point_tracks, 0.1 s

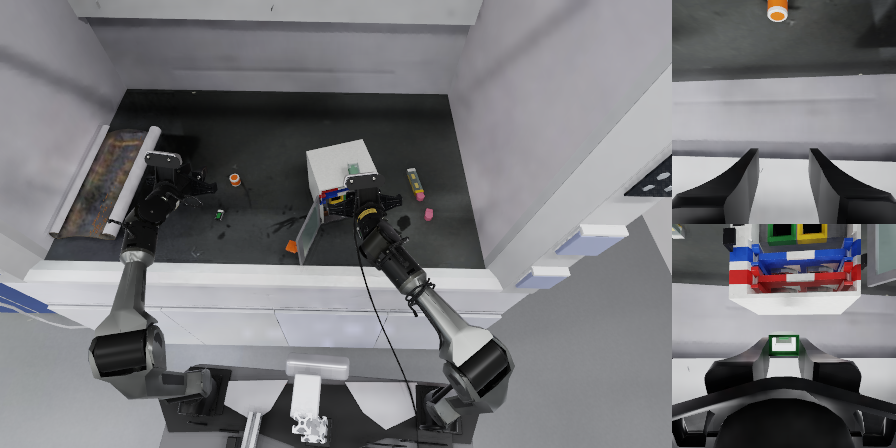R 54 -81 861, -13 -54 83, -99 13 -7, 26. L -349 -134 905, 15 -57 81, -99 -14 8, 37. Camera 940, 1 -51 -86
0: (369.4, 216.3, 0.761)
1: (368.6, 188.5, 0.862)
2: (349.5, 190.8, 0.859)
10: (170.7, 194.4, 0.808)
11: (184.4, 168.5, 0.908)
12: (206.5, 171.5, 0.903)

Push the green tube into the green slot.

0: (381.2, 230.2, 0.764)
1: (365.8, 200.9, 0.861)
2: (357.8, 203.0, 0.858)
10: (170.6, 194.4, 0.808)
11: (184.2, 168.5, 0.907)
12: (206.5, 171.5, 0.903)
